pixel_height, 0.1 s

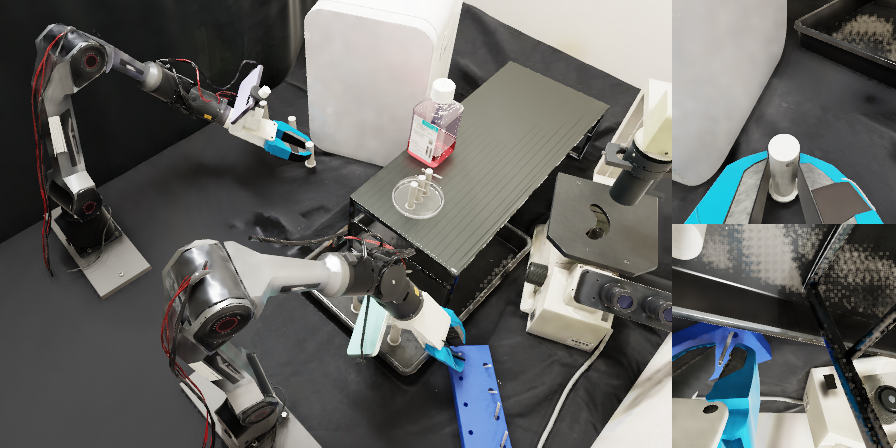R 215 856 385, 54 84 3, 33 -25 91, 15. L -65 842 877, 86 50 -6, -7 0 -100, 18. Camera 904, 0 79 62, 100 0 0

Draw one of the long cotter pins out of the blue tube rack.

R458352048500500500499 L315156059499510499482
